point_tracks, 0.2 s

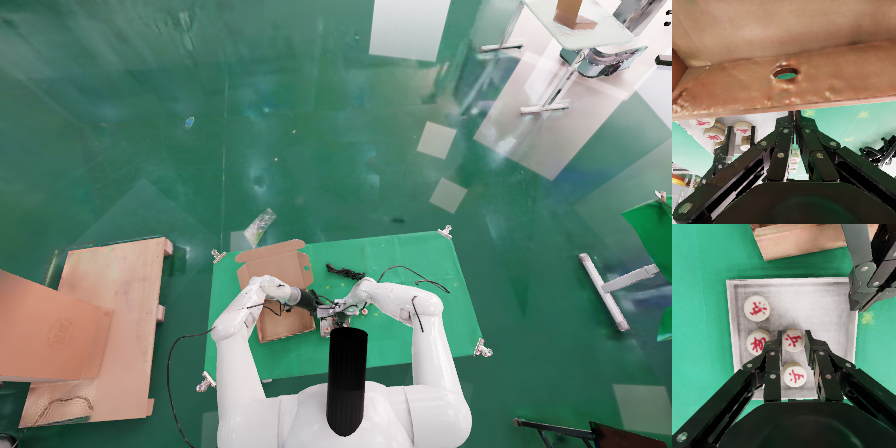R -6 425 1388, -26 49 84, -8 -87 48, 24. L -57 370 1413, 46 38 80, -9 -88 47, 2. Camera 1442, -2 -48 -88
0: (342.0, 313.1, 1.288)
1: (335.0, 325.0, 1.377)
2: (334.2, 314.8, 1.398)
10: (309.3, 301.1, 1.317)
11: (323.3, 303.7, 1.418)
12: (323.6, 308.5, 1.408)

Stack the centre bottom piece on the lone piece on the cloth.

0: (342.3, 312.1, 1.277)
1: (335.2, 323.5, 1.368)
2: (334.5, 314.3, 1.387)
10: (309.2, 301.2, 1.317)
11: (323.2, 303.9, 1.417)
12: (323.5, 308.3, 1.408)
